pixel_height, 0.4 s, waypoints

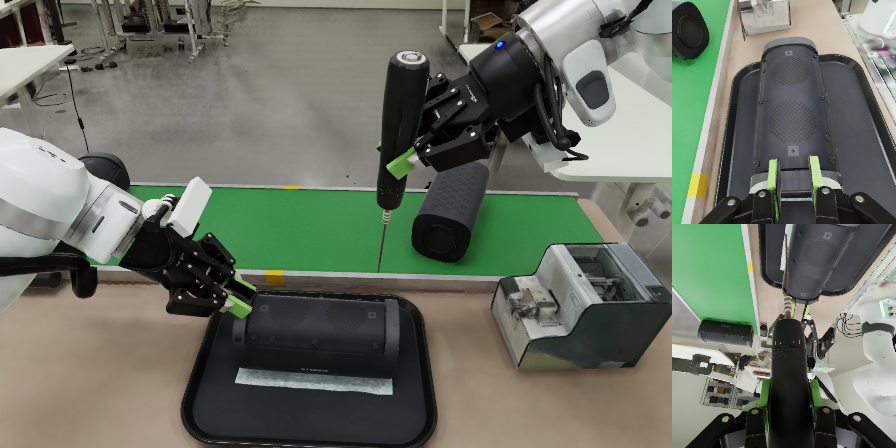R 69 246 440, -76 65 0, 10 11 -99, 37. L -125 461 419, 78 63 -6, -8 0 -100, 30. Camera 576, 1 62 79, 100 -1 0

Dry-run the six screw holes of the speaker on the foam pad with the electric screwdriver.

R395154333561449501463 L242304107500500502501
